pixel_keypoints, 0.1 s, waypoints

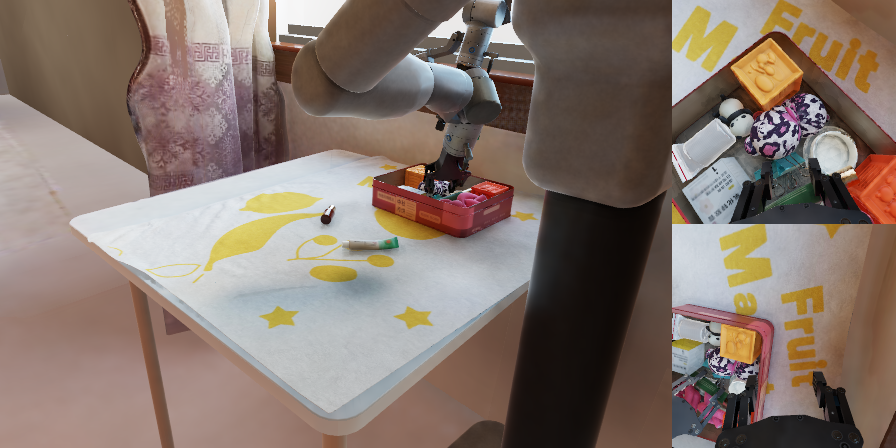R 258 -229 1136, -26 92 30, 59 -9 80, 56. L 220 -76 1017, -3 51 86, 100 -4 6, 37. Camera 384, 0 -92 -40

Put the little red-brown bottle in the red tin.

R626277500601353497617356502 L618374490616431491592431492
